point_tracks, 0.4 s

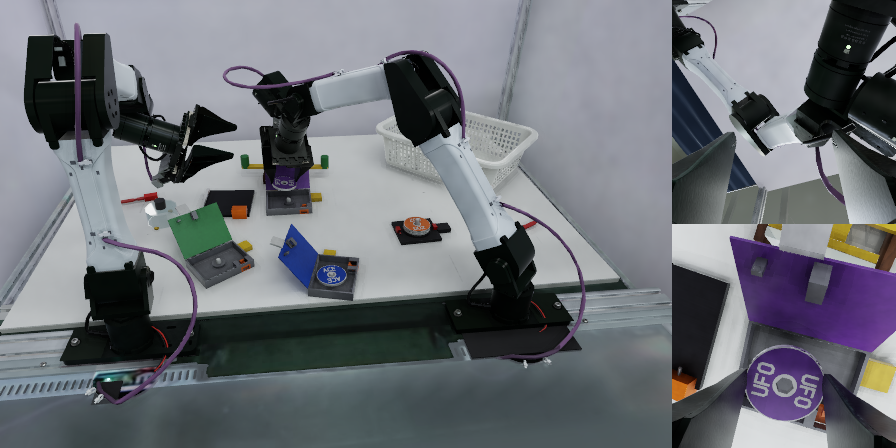R -119 -111 1117, -25 33 91, 95 -9 29, 55. L -206 -153 937, 88 24 40, -3 -83 56, 72. Camera 607, 0 -83 -56
0: (292.6, 150.6, 1.008)
1: (267.5, 176.2, 1.106)
2: (299.8, 174.2, 1.128)
10: (163.6, 123.2, 0.889)
11: (230.3, 126.5, 0.963)
12: (225.6, 162.0, 0.911)

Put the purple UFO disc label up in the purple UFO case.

0: (291.4, 161.8, 1.021)
1: (278.9, 187.0, 1.127)
2: (293.5, 185.1, 1.135)
10: (163.7, 123.3, 0.889)
11: (230.3, 126.5, 0.963)
12: (225.6, 162.2, 0.911)
